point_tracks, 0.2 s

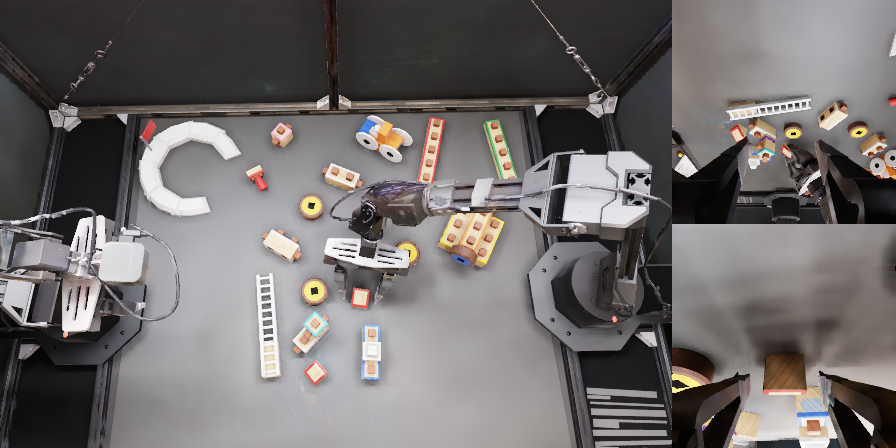R 46 134 906, -8 74 67, 99 15 -5, 55. L -287 89 704, 41 28 87, -2 -95 32, 51. Camera 925, -1 -31 -95
0: (368.0, 250.1, 0.826)
1: (340.8, 291.7, 0.908)
2: (380.0, 298.0, 0.904)
10: (67.5, 267.8, 0.600)
11: (143.4, 260.9, 0.716)
12: (138.0, 308.8, 0.693)

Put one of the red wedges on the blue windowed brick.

0: (366.8, 252.9, 0.818)
1: (338.1, 295.3, 0.898)
2: (378.3, 301.5, 0.896)
10: (67.6, 267.8, 0.600)
11: (143.4, 260.9, 0.716)
12: (138.0, 308.7, 0.693)
